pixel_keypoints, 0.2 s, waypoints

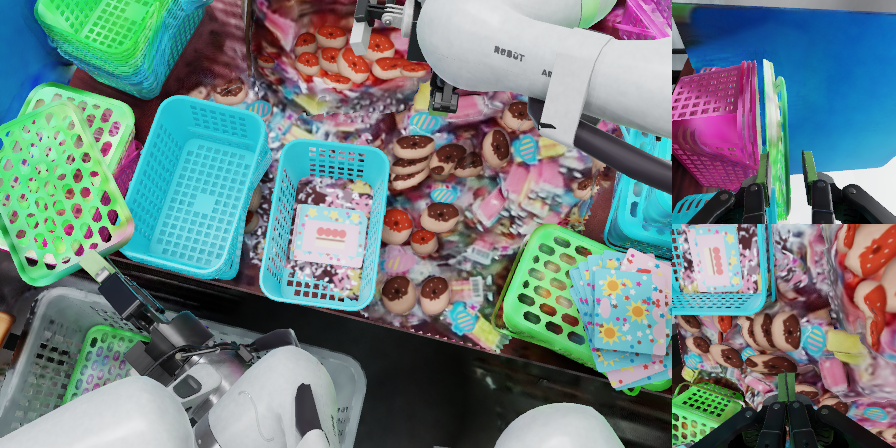R 126 -147 877, -3 45 89, 13 -88 45, 0. L -285 50 848, -73 -68 10, 5 -20 -98, 31. Camera 954, 0 -29 -96

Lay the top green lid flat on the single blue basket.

R618224500600331501601316499 L333659503256552498268561503
